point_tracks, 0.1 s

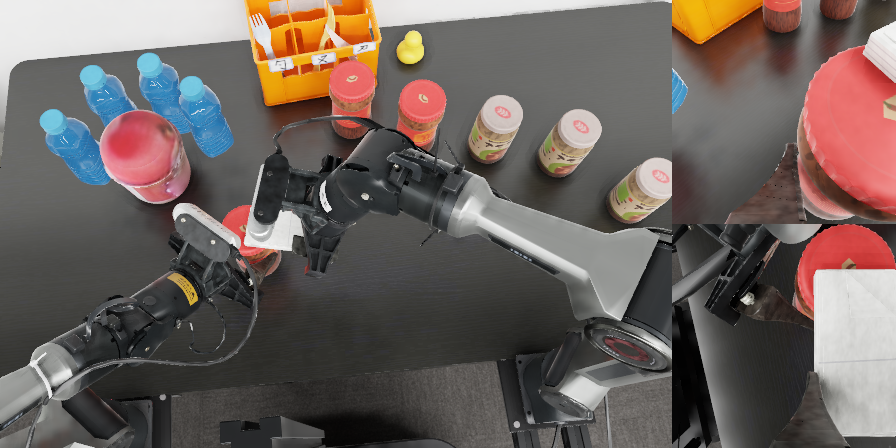R -39 8 753, -35 27 90, 13 -93 33, 49. L -120 29 823, 50 -38 78, 79 57 -22, 68. Camera 895, -1 -34 -94
0: (338.5, 201.2, 0.646)
1: (300.4, 256.3, 0.742)
2: (308.8, 204.5, 0.765)
10: (188.2, 285.3, 0.729)
11: (273.0, 264.1, 0.813)
12: (224.3, 226.9, 0.833)

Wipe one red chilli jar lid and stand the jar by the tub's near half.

0: (353.7, 211.8, 0.642)
1: (315.6, 259.9, 0.741)
2: (321.9, 219.5, 0.759)
10: (187.8, 285.5, 0.730)
11: (268.1, 260.6, 0.816)
12: (228.2, 230.1, 0.832)
